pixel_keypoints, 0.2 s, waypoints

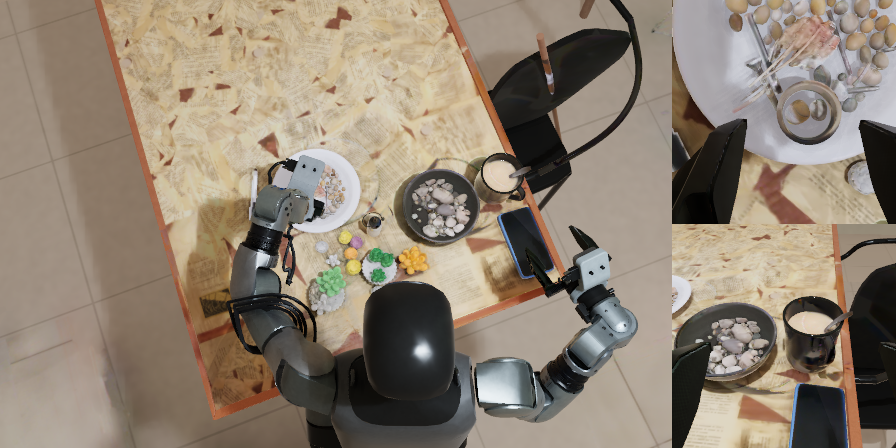R 368 31 1132, -43 -76 49, 90 -41 15, 82. L -61 -38 1293, 10 -6 99, 94 34 -8, 55. Camera 1311, 0 -26 -97

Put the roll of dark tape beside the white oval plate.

R757613500 L461473499491480499452460500
